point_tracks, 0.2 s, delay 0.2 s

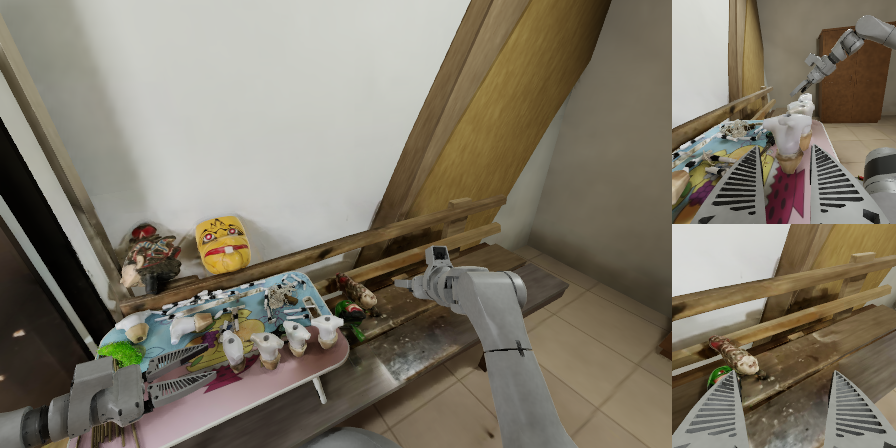R 250 181 831, 0 18 98, 100 1 -1, 119. L -290 307 600, 81 -12 57, 56 45 -70, 66. Base. Camera 640, 0 -87 -50
0: (430.6, 284.4, 0.714)
1: (394.7, 282.8, 0.832)
2: (440.0, 283.3, 0.831)
10: (138.5, 387.7, 0.532)
11: (209.5, 378.9, 0.570)
12: (201.0, 347.7, 0.630)
base: (0.000, 0.000, 0.000)

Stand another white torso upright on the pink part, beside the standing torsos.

10: (129.4, 347.1, 0.561)
11: (193.0, 359.4, 0.588)
12: (193.4, 335.4, 0.656)
base: (0.000, 0.000, 0.001)
